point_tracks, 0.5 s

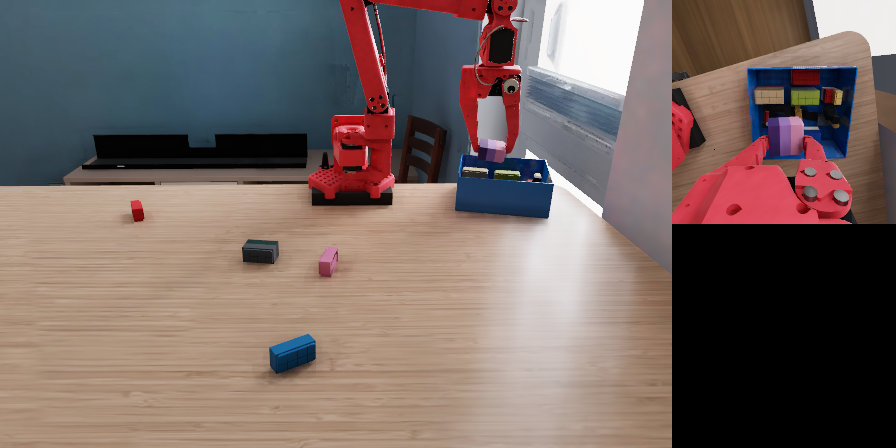R 186 -98 650, 1 92 38, 96 9 -25, 29. Camera 238, 0 -92 -38
0: (501.6, 36.0, 0.604)
1: (470.3, 141.1, 0.656)
2: (512.8, 143.1, 0.644)

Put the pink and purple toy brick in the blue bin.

0: (497.9, 56.3, 0.613)
1: (470.7, 158.7, 0.664)
2: (506.9, 160.5, 0.653)
